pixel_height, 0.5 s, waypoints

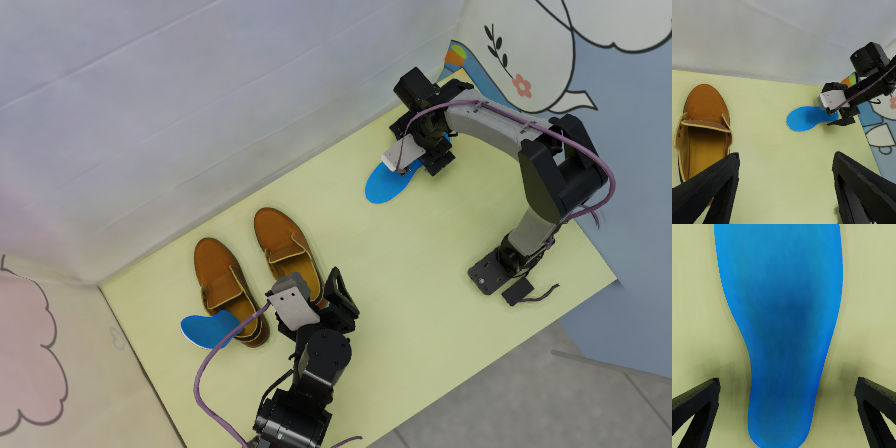R 179 1011 324, -9 99 -7, -64 0 77, 89. L -26 762 27, 3 55 83, 82 -49 29, 61. Camera 1051, 0 99 16, 100 0 0

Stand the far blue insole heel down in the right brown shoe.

R415157021498500500501 L319282290500500500499
